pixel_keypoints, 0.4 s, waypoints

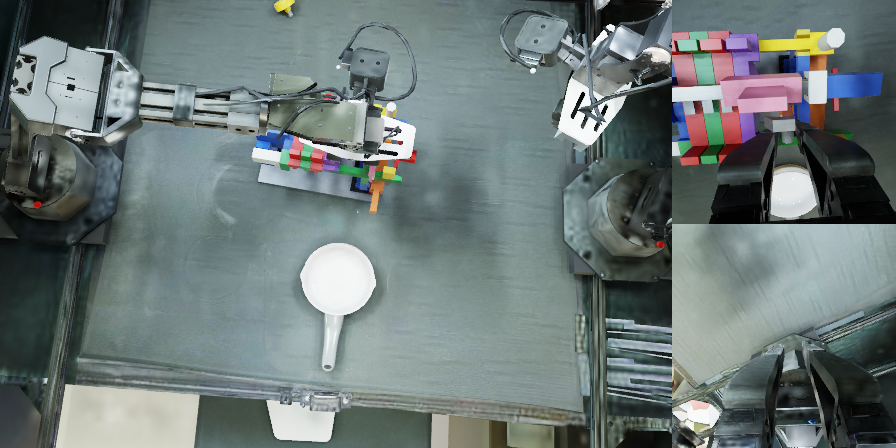R 298 -141 819, -12 17 98, 48 -85 21, 16. L 30 -111 929, 7 -2 100, 99 16 -6, 11. Camera 1031, 0 -23 -97

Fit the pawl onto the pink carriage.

R775286500 L516377499525392500512389499
